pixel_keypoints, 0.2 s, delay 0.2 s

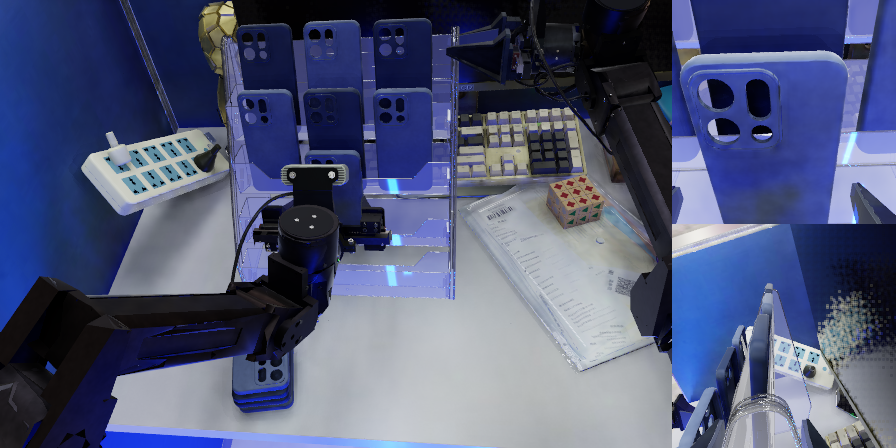R 151 -222 796, -99 -6 16, 17 -52 84, 41. L -6 -26 833, 15 -56 81, 98 2 -17, 82. Camera 766, -12 -66 -74

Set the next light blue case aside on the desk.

R718240500619245509620229493 L452577453513528480431532480
